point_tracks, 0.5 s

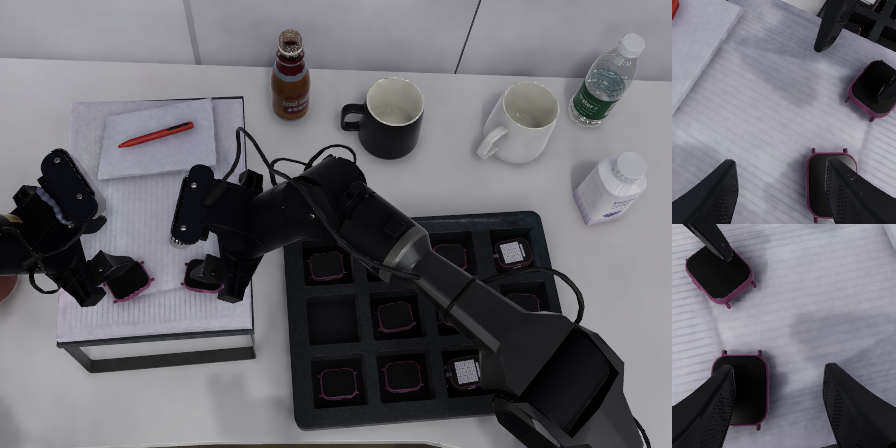R -145 29 813, -61 26 75, 12 -90 41, 54. L -251 22 792, 41 3 91, 60 75 -29, 53. Camera 933, 6 -41 -91
0: (265.3, 222.2, 0.724)
1: (201.1, 280.2, 0.798)
2: (214.0, 220.2, 0.828)
10: (20.1, 244.2, 0.683)
11: (125.0, 269.7, 0.782)
12: (91.5, 219.4, 0.803)

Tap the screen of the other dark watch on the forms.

0: (264.2, 216.2, 0.716)
1: (200.9, 275.7, 0.791)
2: (214.4, 215.2, 0.822)
10: (31.3, 264.7, 0.667)
11: (136.2, 291.0, 0.765)
12: (102.5, 237.9, 0.787)
